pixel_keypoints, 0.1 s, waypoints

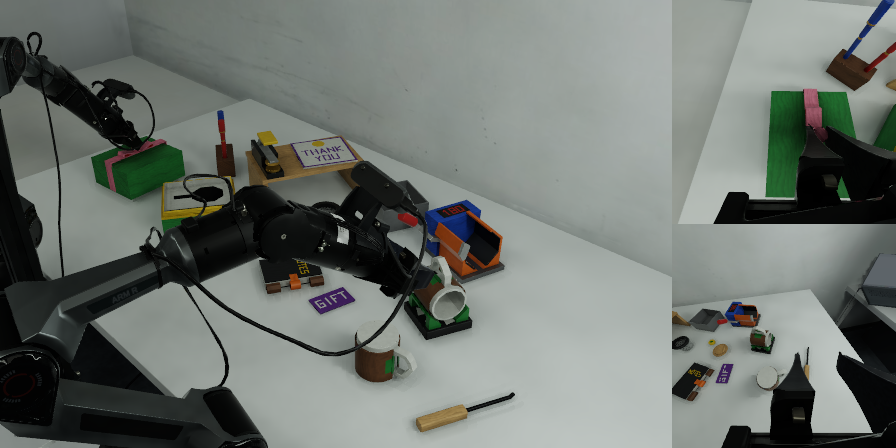R 89 50 796, 70 24 67, 53 45 -72, 48. L -447 -181 1470, 40 41 82, 77 33 -54, 18. Camera 738, -1 -84 -54

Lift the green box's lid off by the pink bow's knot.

R504529501556540502592585499 L262336504302380508297376501
